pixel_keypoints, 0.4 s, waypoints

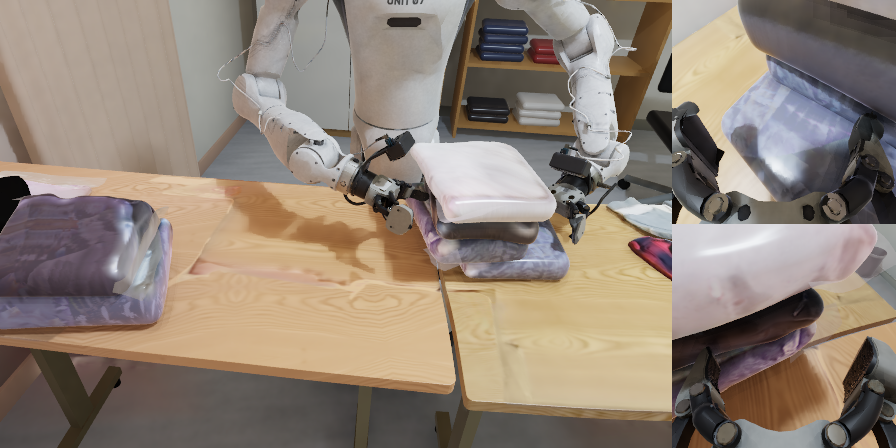R 169 -23 908, 88 44 -18, -40 46 -80, 120. L 419 7 954, -69 64 -34, -65 -35 67, 120. Camera 622, 1 -82 -57

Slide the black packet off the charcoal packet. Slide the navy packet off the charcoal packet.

R531443500593460500575507500 L729451500668486502734524497
